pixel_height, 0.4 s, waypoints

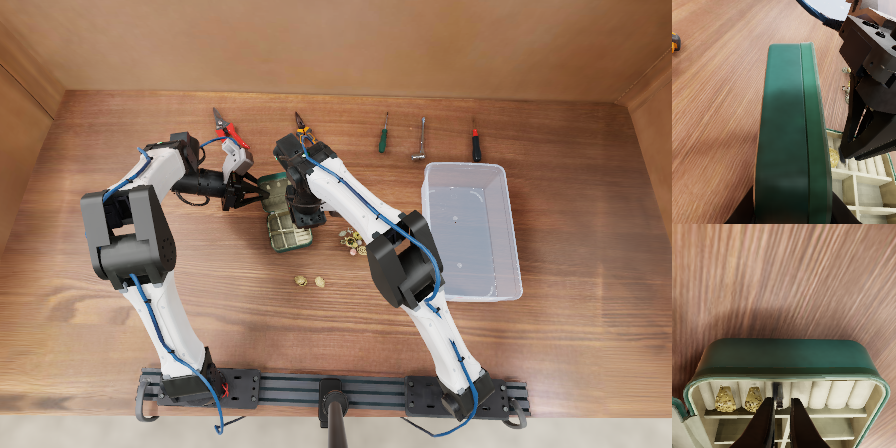R -82 817 331, -22 97 -10, 29 -3 -96, 9. L -167 775 390, 88 46 8, 26 -35 -90, 23. Camera 857, 0 93 37, 100 0 0

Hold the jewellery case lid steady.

R304217071509481500512 L262191083501500501497
